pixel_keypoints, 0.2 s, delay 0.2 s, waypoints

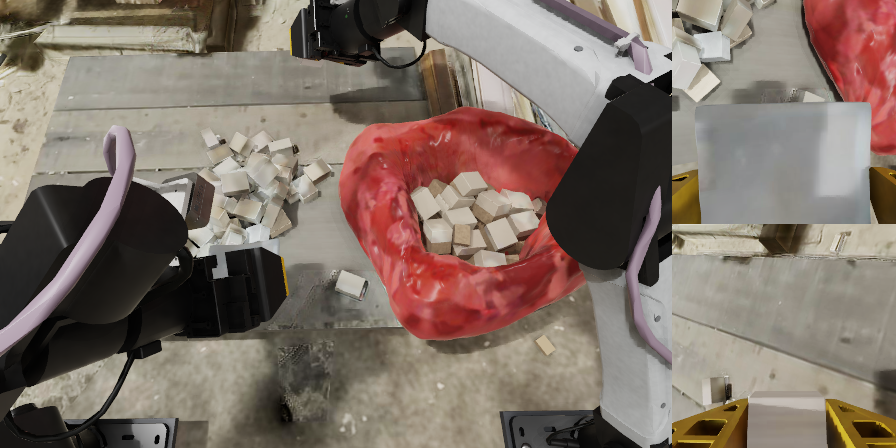R -33 -250 568, -57 -8 82, 82 -11 56, 34. L -100 55 394, 41 -4 91, 90 -15 -41, 79. Camera 554, 1 -40 -91

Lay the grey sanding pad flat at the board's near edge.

R509222564462268585491261561 L325672627436609635359620585
